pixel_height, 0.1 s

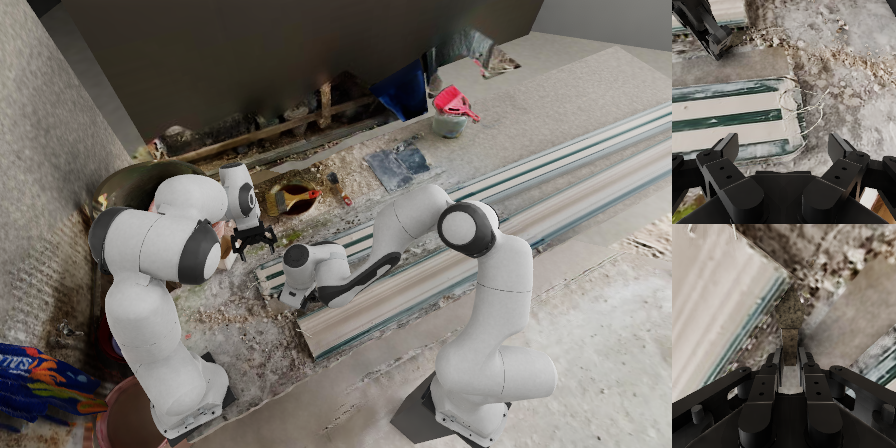R -94 1191 472, 2 100 4, -91 0 41, 14. L -256 1107 589, 13 90 -42, -95 0 -31, 85. Camera 1215, 0 84 54, 100 0 0

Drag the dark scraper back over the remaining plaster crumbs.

R301298019500478499486 L258256108500500500500
